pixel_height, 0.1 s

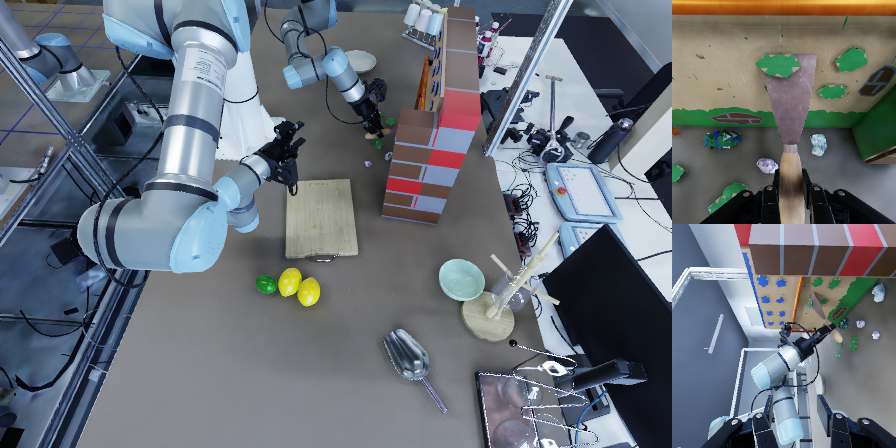R -99 672 803, 57 3 82, -1 100 -4, 55. L 169 842 1009, 56 82 -11, -19 0 -98, 28. Camera 1000, 0 82 58, 100 -1 0

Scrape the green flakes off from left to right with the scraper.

R301133328500500500499 L376135145499500496472
